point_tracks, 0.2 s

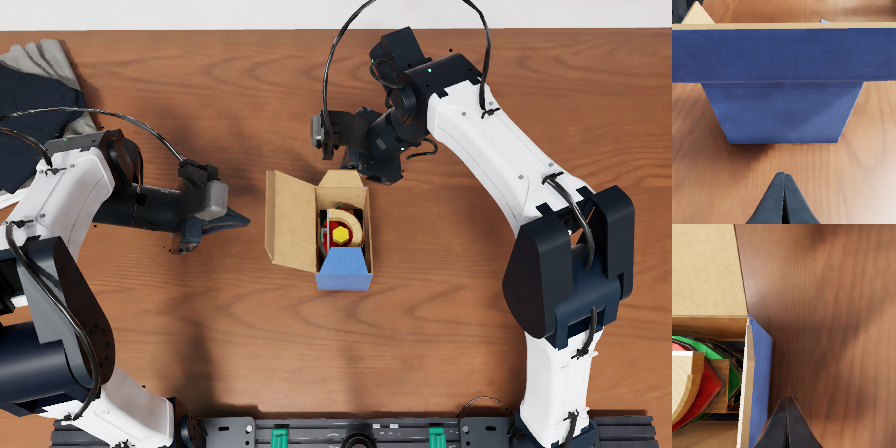R 17 -84 744, -53 33 78, -3 -93 38, 0. L -136 -3 690, 88 14 45, 2 94 -34, 0. Camera 795, 0 -34 -94
0: (396.2, 132.0, 0.651)
1: (347.3, 175.1, 0.741)
2: (346.8, 163.7, 0.748)
10: (153.1, 208.8, 0.636)
11: (241.0, 228.6, 0.687)
12: (241.6, 215.5, 0.694)

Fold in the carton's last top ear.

0: (395.9, 136.1, 0.631)
1: (344.5, 177.9, 0.721)
2: (344.0, 165.9, 0.728)
10: (153.2, 208.7, 0.636)
11: (241.0, 228.5, 0.687)
12: (241.6, 215.3, 0.694)
